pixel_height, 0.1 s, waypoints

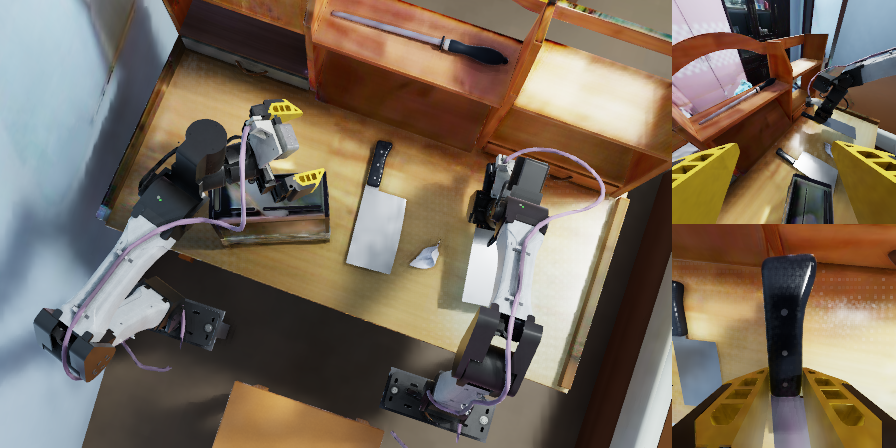R 289 1422 288, -9 96 28, 97 14 -18, 28. L -44 1141 334, 90 28 34, 35 2 -94, 93. Camera 1507, 0 98 18, 100 0 0

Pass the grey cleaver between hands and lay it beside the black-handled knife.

R479210036489507500472 L303146345495498506501
